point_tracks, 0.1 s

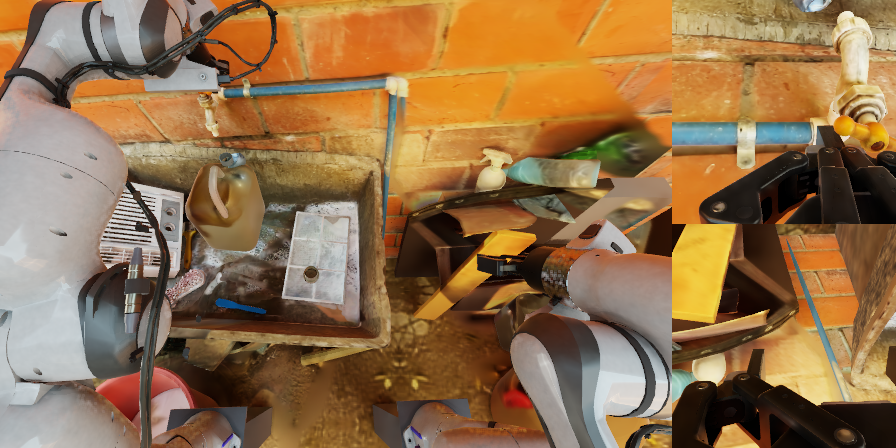R 337 71 600, -5 -3 100, -100 1 -4, 89. L -294 -329 706, -1 9 100, -100 3 -1, 0. Camera 950, 5 -46 -89
0: (544.8, 269.4, 0.480)
1: (526.2, 258.4, 0.603)
2: (474.4, 259.3, 0.598)
10: (189.4, 54.1, 0.587)
11: (209.6, 87.5, 0.706)
12: (218.1, 87.3, 0.706)

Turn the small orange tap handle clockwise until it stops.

10: (188.7, 52.9, 0.587)
11: (209.0, 86.5, 0.706)
12: (217.4, 86.3, 0.706)
